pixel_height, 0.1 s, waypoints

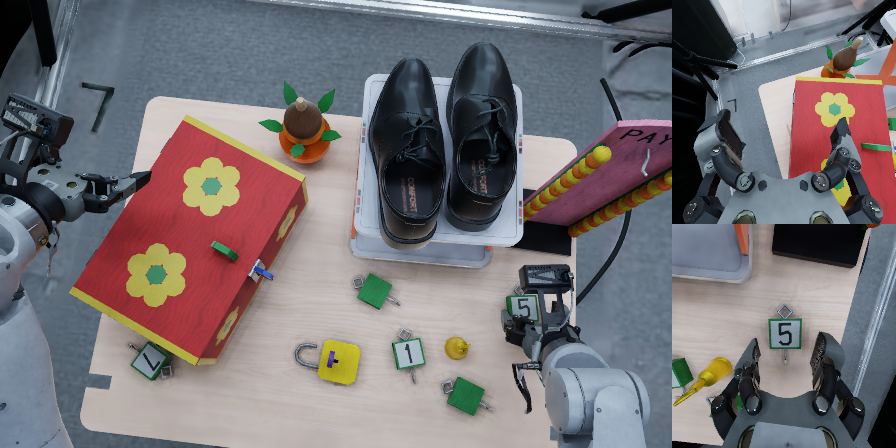R 315 913 73, -1 87 50, 100 0 2, 75. L -307 689 267, 32 57 76, 92 1 -39, 121. Camera 943, 0 97 24, 100 0 0

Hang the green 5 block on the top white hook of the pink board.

R525312019500499500499
